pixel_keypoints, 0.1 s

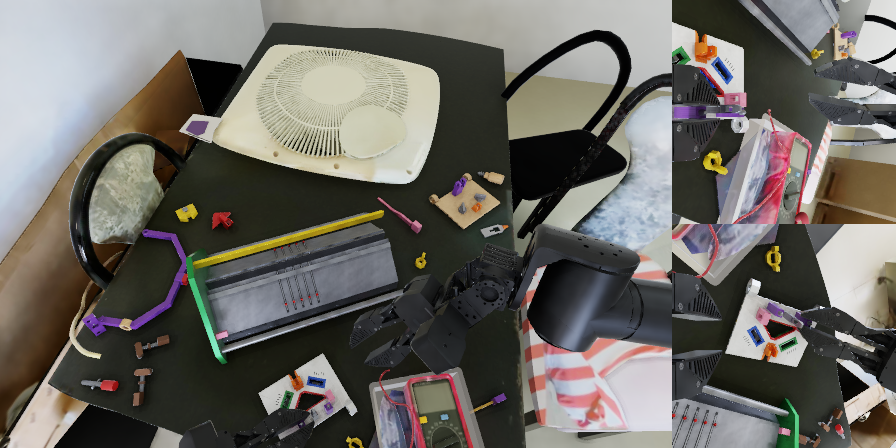R 48 203 620, -56 58 60, -68 -73 7, 30. L -54 322 608, 74 -9 67, 53 69 -49, 11. Camera 750, 0 -58 -82

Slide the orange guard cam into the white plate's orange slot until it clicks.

R579637501541702501518665501 L399852503470807507463790498
